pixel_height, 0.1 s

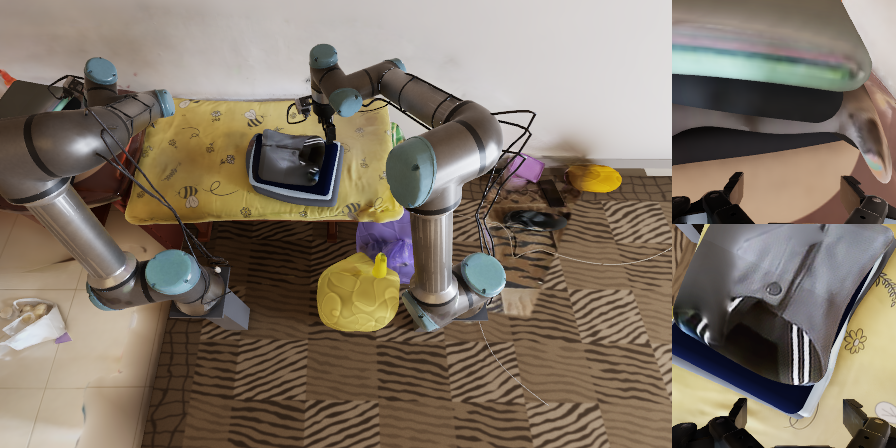R -35 964 793, -1 100 1, -30 -1 95, 88. L -811 950 831, -57 81 14, 22 -2 97, 87. Camera 1168, 0 91 42, 100 0 0

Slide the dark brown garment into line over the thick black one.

R325133203500500500499 L099120216499495499500
